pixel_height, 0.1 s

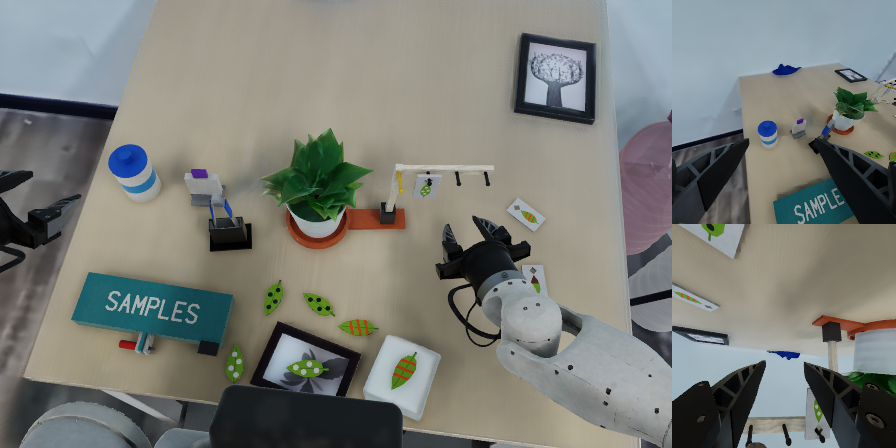R 211 878 424, -18 46 87, -97 7 -24, 45. L -393 703 389, 39 57 72, 89 -1 -46, 80. Camera 988, 0 90 43, 100 0 0

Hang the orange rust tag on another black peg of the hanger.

R479218104486493492504
